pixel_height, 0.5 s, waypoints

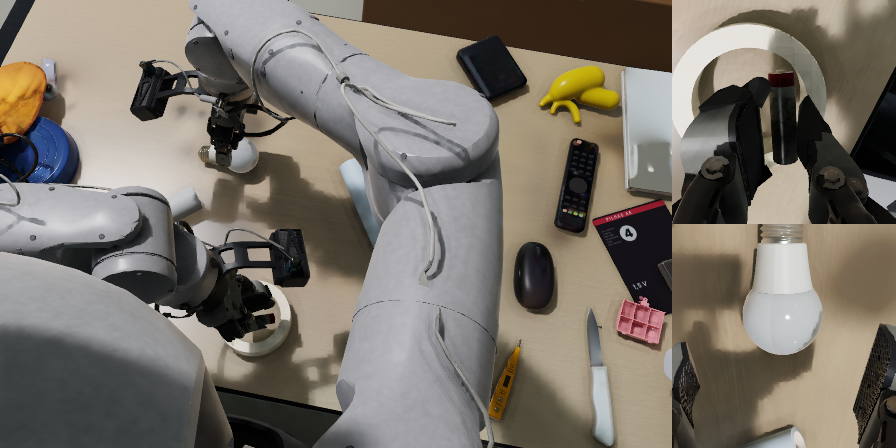R -134 765 469, -14 99 3, 15 -1 99, 86. L -85 778 200, 40 92 -5, 19 -14 -97, 13. Camera 846, 2 92 40, 100 -3 0

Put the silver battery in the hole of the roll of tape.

R238146051499499500491 L255321042500500500487
